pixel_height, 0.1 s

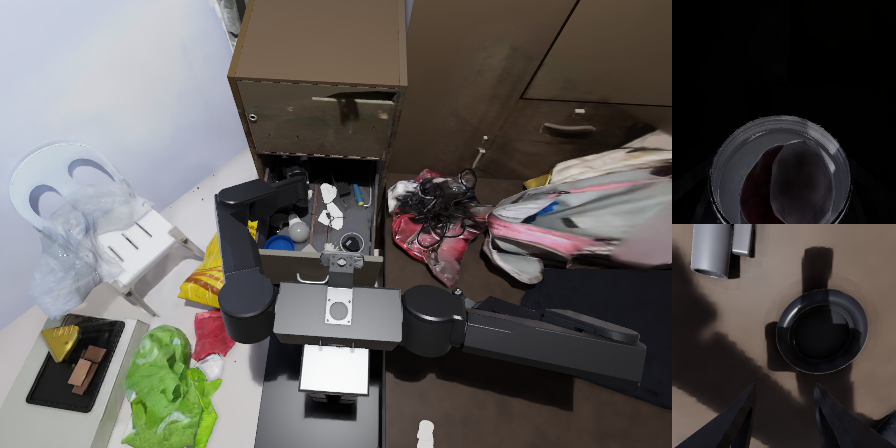R 438 1199 261, 0 100 1, 80 0 59, 43. L -150 1127 888, -15 17 97, 99 0 16, 95. Camera 1278, 1 89 46, 100 -1 0

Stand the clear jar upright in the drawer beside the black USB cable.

R469323079500500500501 L294151157501500500493
